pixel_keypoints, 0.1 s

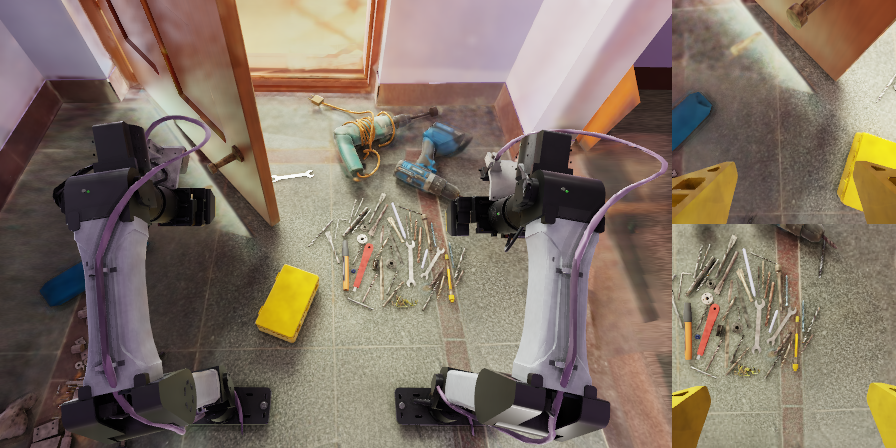R 270 -3 683, -3 11 99, 100 0 3, 94. L -278 -31 677, -1 0 100, 100 0 1, 73. Camera 873, 2 -53 -85

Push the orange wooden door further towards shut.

L328446546381433525351427536
